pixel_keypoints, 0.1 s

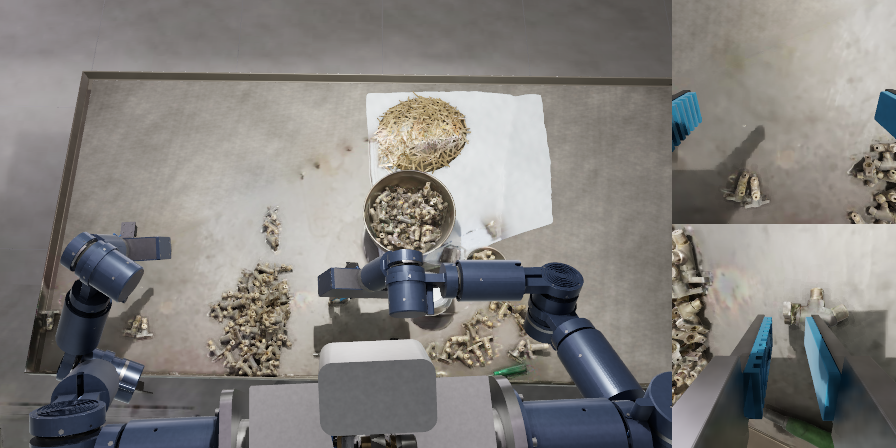R 4 159 1297, -38 32 87, 92 7 38, 18. L -397 54 1225, 1 3 100, 100 -6 -1, 92. Camera 1329, -1 -33 -94

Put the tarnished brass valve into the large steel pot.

R521581490489600490508596493 L289539500
